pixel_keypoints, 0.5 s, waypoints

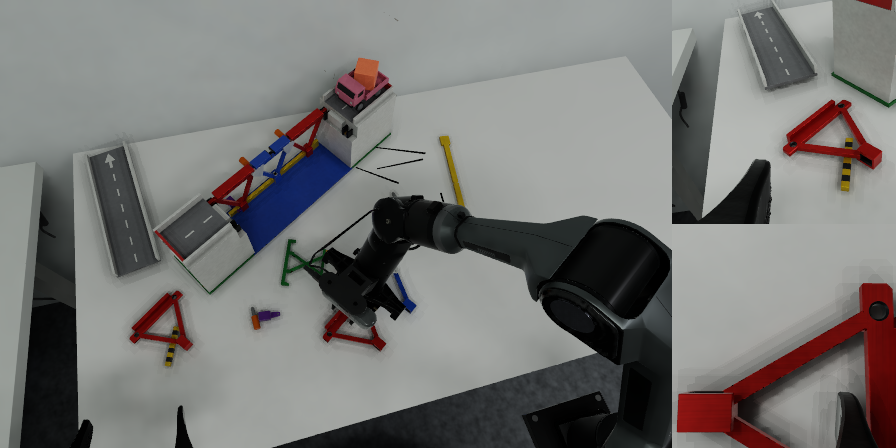R 17 139 732, -33 70 64, -76 -60 26, 31. L -243 243 545, -19 -67 72, 98 -6 20, 100. Camera 740, 0 -43 -90

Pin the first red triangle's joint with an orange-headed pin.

R554515450530594477510551481 L285910500
